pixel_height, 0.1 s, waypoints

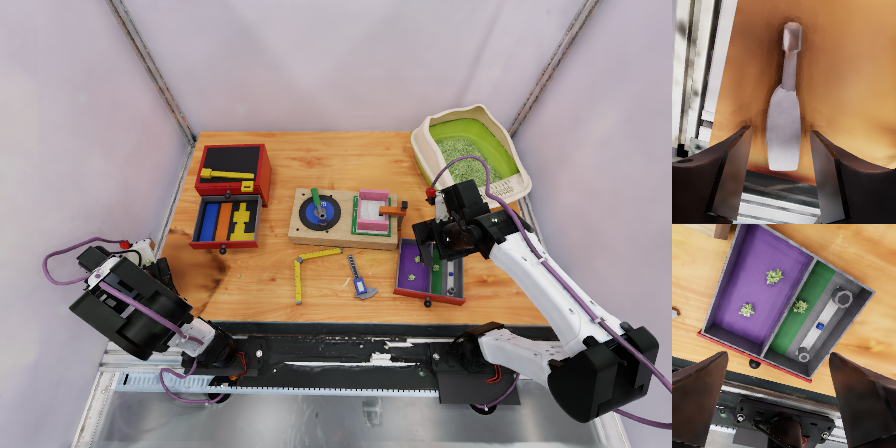R 244 717 332, -12 91 39, 96 0 29, 86. L -483 836 270, -10 94 34, 95 -2 33, 52. Camera 854, -1 86 50, 100 2 0

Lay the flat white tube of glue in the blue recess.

R440254137499498500501 L164294018499501501460
